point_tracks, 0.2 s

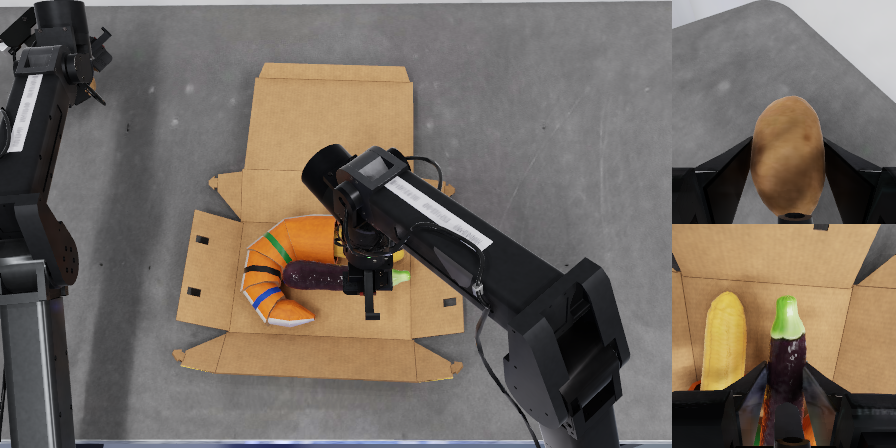R 38 71 852, 2 47 88, 1 88 -47, 28. L -425 -235 1004, -41 -18 89, 66 -73 16, 56. Camera 848, -1 -46 -89
0: (366.3, 236.0, 0.746)
1: (363.8, 260.8, 0.863)
2: (364.9, 293.8, 0.840)
10: (69.3, 72.7, 0.897)
11: (83.9, 58.5, 1.010)
12: (48.7, 91.9, 0.998)

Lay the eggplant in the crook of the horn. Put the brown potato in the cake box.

0: (364.6, 238.8, 0.754)
1: (362.6, 271.7, 0.865)
2: (363.2, 285.4, 0.856)
10: (69.6, 72.9, 0.897)
11: (74.8, 67.4, 1.007)
12: (58.3, 83.1, 1.001)
